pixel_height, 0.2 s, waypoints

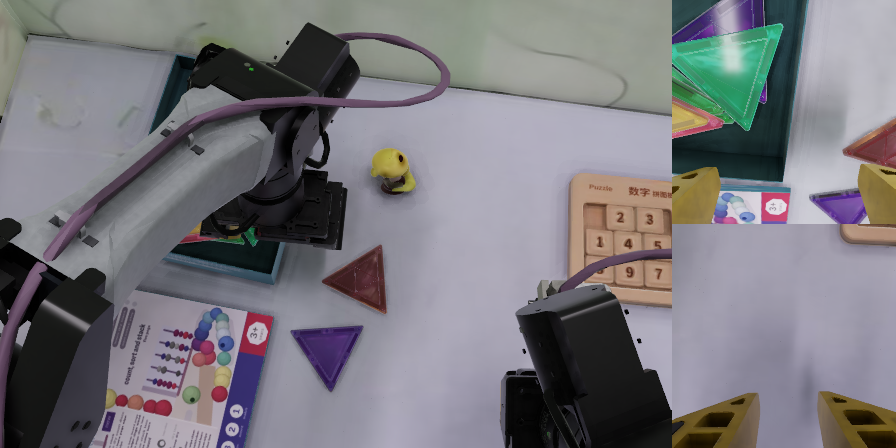R 172 690 109, 1 94 34, 100 0 -2, 30. L -56 751 278, -1 100 0, 100 1 -10, 71. Camera 817, 0 94 35, 100 0 0

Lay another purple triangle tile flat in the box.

R548401126500500500501 L260195072500533499499
